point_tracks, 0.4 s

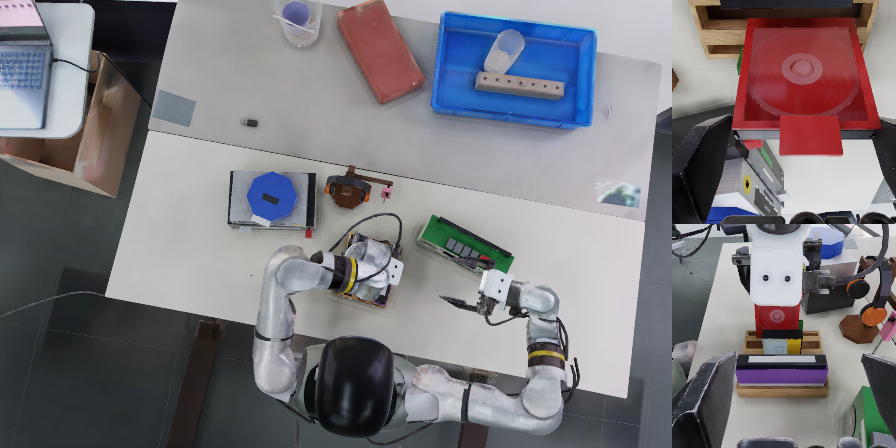R 218 106 1116, -90 -20 40, 28 -95 16, 68. L 25 81 1208, -25 11 96, -29 94 -18, 72. Camera 1333, 0 -16 -99
0: (514.1, 295.3, 1.069)
1: (444.4, 301.9, 1.109)
2: (455.9, 257.6, 1.123)
10: (364.9, 260.8, 1.092)
11: (341.4, 284.8, 1.200)
12: (354.3, 242.4, 1.216)

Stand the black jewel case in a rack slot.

0: (514.1, 295.4, 1.069)
1: (444.4, 302.0, 1.109)
2: (455.9, 257.7, 1.123)
10: (370.2, 260.8, 1.104)
11: (345.7, 280.5, 1.212)
12: (357.0, 243.3, 1.225)
